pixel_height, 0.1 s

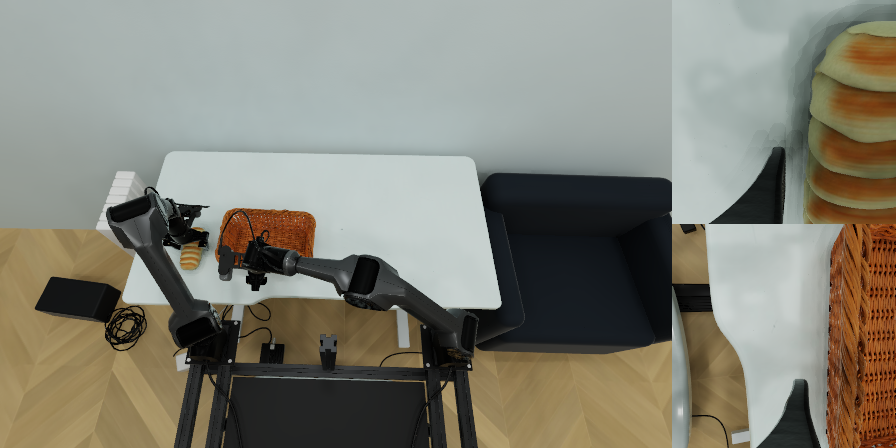R -208 956 357, -17 95 26, 4 -25 97, 61. L -452 1063 465, 1 100 -2, 100 -1 -3, 85. Camera 1084, 1 89 46, 100 -2 0

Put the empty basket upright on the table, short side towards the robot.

R260267101500500500495 L191245033500500500501
